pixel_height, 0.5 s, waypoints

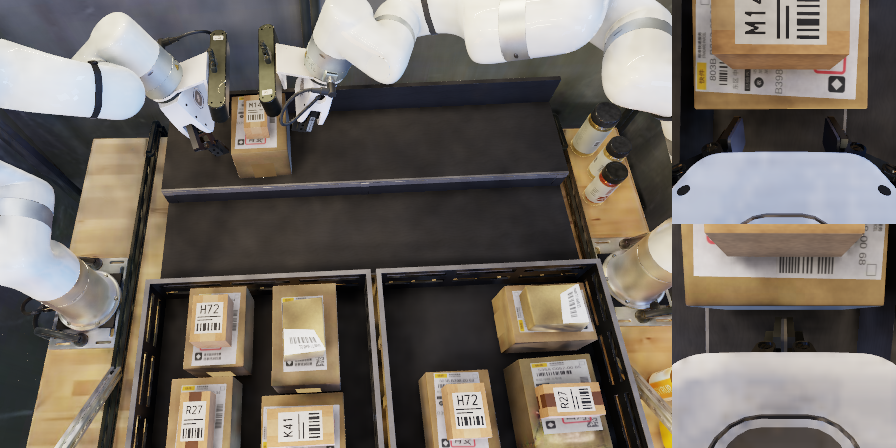R -84 823 612, -32 95 -3, -8 0 100, 0. L -238 833 598, 38 92 2, 8 -1 -100, 77. Camera 988, -1 90 43, 100 2 0

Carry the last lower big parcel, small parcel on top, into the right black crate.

R294125169500500501500 L227132158501501499501
